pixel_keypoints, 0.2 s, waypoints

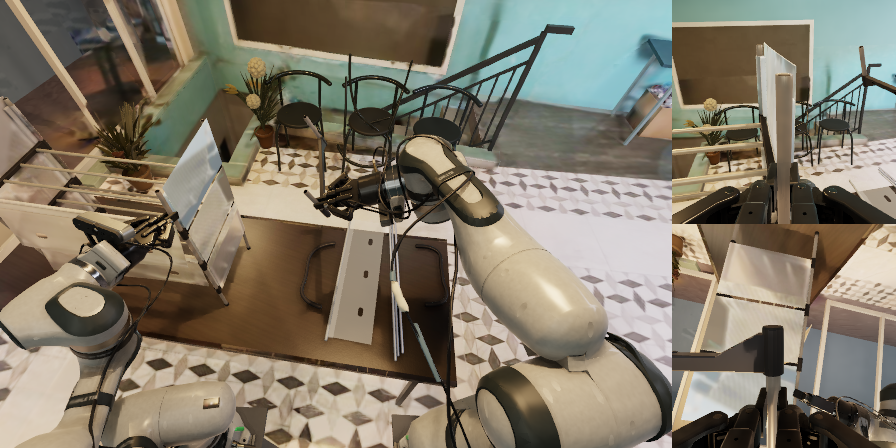R -43 -53 815, -92 21 32, 3 87 -49, 12. L -401 -18 780, 35 -56 75, 93 28 -23, 14. Camera 1116, 0 -63 -78

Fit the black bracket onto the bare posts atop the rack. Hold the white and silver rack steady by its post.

R520443458472454450472464456 L296534500340491502333487498
